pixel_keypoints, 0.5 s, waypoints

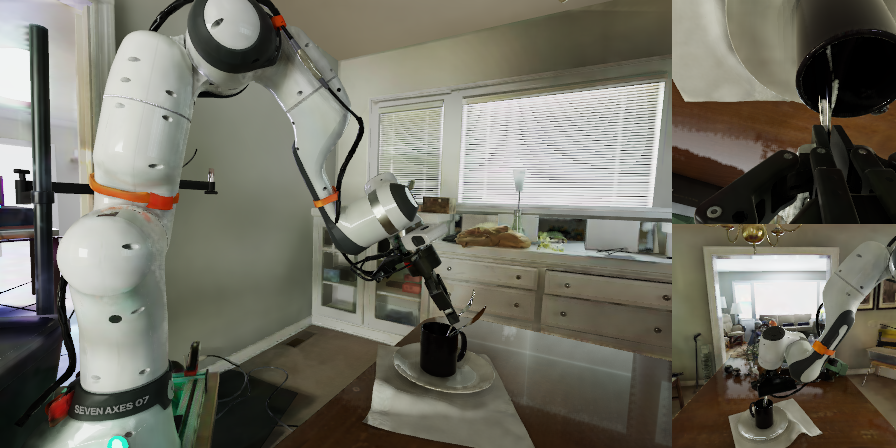R 255 203 718, 46 88 -8, 28 -6 96, 10. Camera 410, 2 -100 -8

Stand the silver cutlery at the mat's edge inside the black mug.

R586577499613653507612648493
